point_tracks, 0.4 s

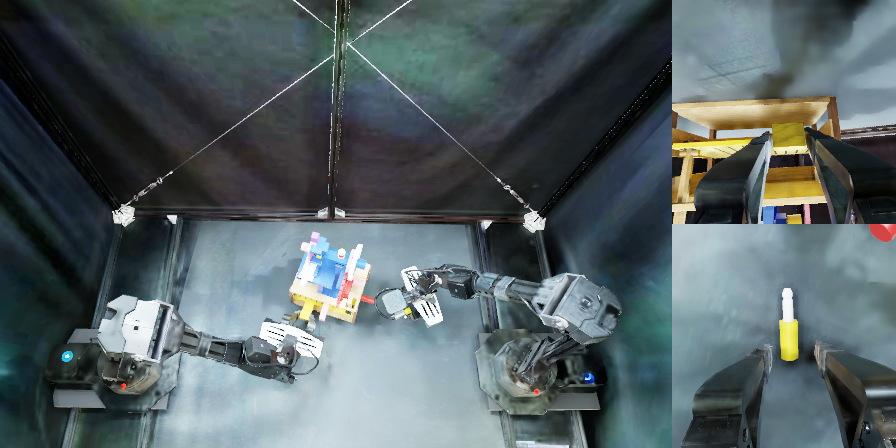R 189 223 1252, -27 50 82, -38 -84 39, 33. L -80 234 1205, 20 -27 94, -95 -29 11, 24. Camera 1231, 3 -45 -89
0: (427.2, 291.3, 1.153)
1: (412.1, 318.0, 1.242)
2: (403.4, 299.8, 1.262)
10: (291.1, 340.1, 1.092)
11: (296.4, 313.8, 1.208)
12: (312.7, 319.2, 1.203)

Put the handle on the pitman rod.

0: (427.3, 293.0, 1.157)
1: (412.5, 319.7, 1.246)
2: (403.4, 301.2, 1.266)
10: (291.1, 340.1, 1.092)
11: (298.6, 314.5, 1.207)
12: (310.7, 318.5, 1.203)
